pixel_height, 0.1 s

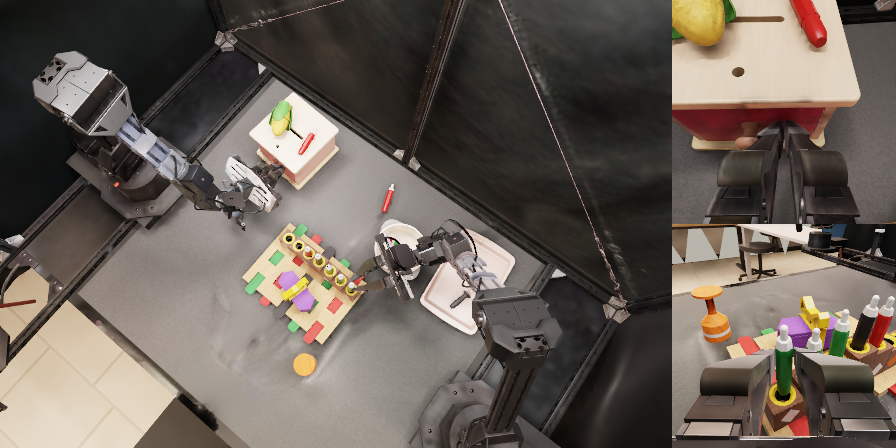R 32 1014 172, -91 25 -34, -36 -2 93, 13. L -140 1041 448, 53 65 55, 72 -1 -69, 0. Camera 1107, -1 96 29, 100 1 0

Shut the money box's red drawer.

R355286082499501499487 L280170066500500500501
